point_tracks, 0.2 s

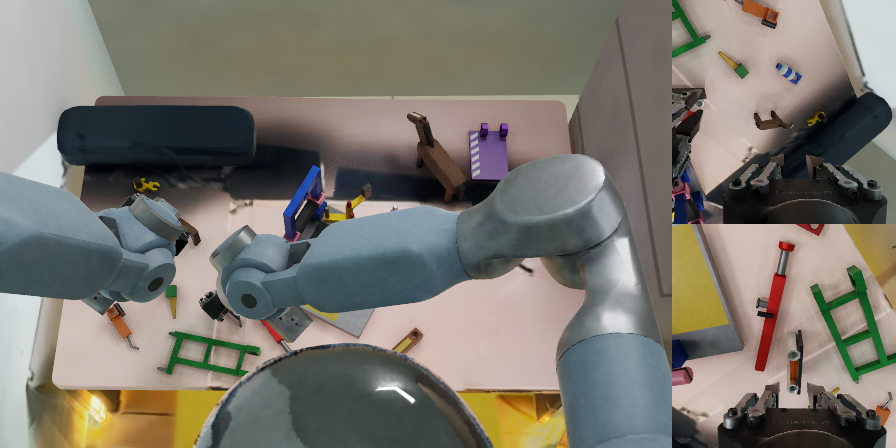R -175 103 1255, -32 14 94, -65 68 -33, 30. L -236 -13 1172, -7 -15 99, -77 -62 -15, 26. Camera 1215, 0 -43 -90
0: (234.1, 288.5, 1.143)
1: (228.8, 282.3, 1.264)
2: (204.9, 306.6, 1.247)
10: (151.4, 228.5, 1.054)
11: (150.6, 204.3, 1.168)
12: (177.2, 225.0, 1.175)

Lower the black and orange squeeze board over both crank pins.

0: (234.0, 288.9, 1.147)
1: (227.9, 283.9, 1.267)
2: (205.5, 306.3, 1.252)
10: (151.4, 228.5, 1.054)
11: (150.4, 204.0, 1.168)
12: (177.6, 225.2, 1.175)
